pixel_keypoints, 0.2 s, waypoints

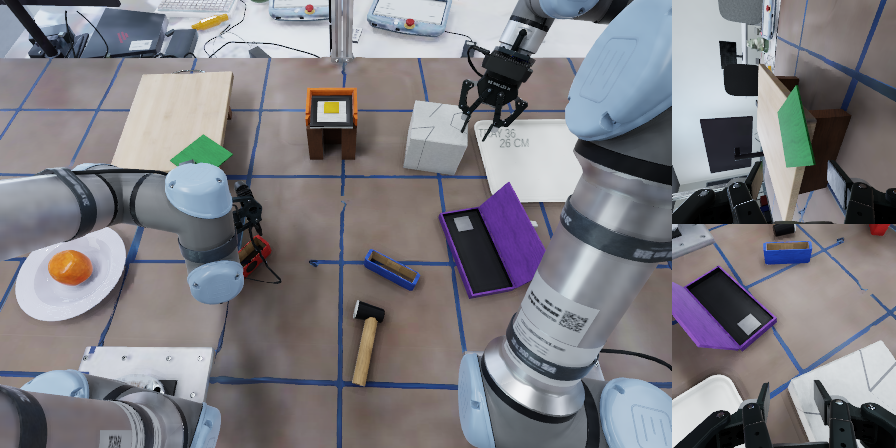R 310 -206 782, -28 80 54, -85 -47 25, 44. L -283 -92 723, -37 -58 73, 14 74 66, 62. Camera 725, -1 -49 -87

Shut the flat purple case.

R724341488692425468668399476 L369482499371456497356410503
